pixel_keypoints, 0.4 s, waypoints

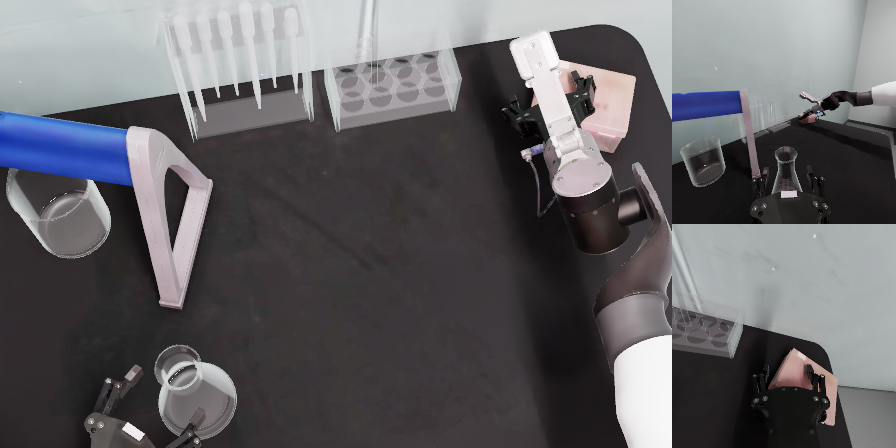R 258 -160 1109, 1 -57 82, 91 -33 -24, 71. L -169 172 880, 54 -71 45, 84 50 -22, 71. Camera 1002, 0 -41 -91

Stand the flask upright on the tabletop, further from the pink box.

R727380506673328506744287506 L257877510
